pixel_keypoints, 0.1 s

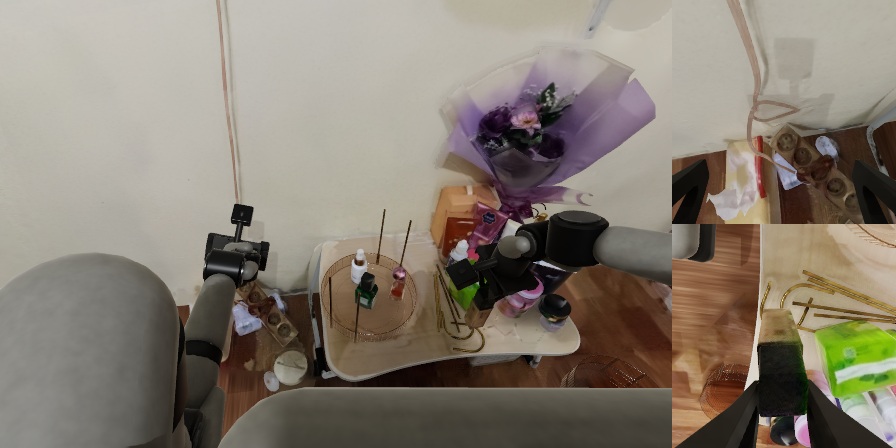R 304 136 657, 0 70 72, -24 -70 68, 28. L -234 59 816, -16 -7 99, 97 18 17, 89. Base. Camera 777, 0 -70 -72

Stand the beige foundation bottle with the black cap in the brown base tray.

R667558478649627488641602476 L398548500 B500500500
